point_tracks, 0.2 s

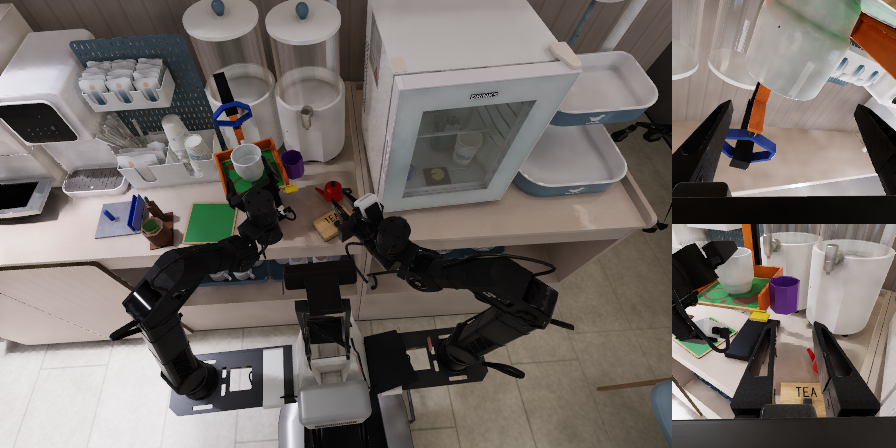R 10 -54 794, -58 -69 43, 81 -51 29, 28. L -211 -124 844, -36 -79 49, -85 49 18, 93. Camera 917, -2 -52 -86
0: (374.2, 237.7, 0.743)
1: (331.6, 205.0, 0.787)
2: (349.0, 194.5, 0.801)
10: (260.1, 210.8, 0.785)
11: (228.3, 184.0, 0.854)
12: (266.9, 159.1, 0.834)

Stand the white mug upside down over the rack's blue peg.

0: (374.2, 237.7, 0.743)
1: (331.9, 204.8, 0.787)
2: (348.6, 194.7, 0.801)
10: (265.9, 212.9, 0.793)
11: (232.1, 186.7, 0.860)
12: (271.5, 162.1, 0.845)
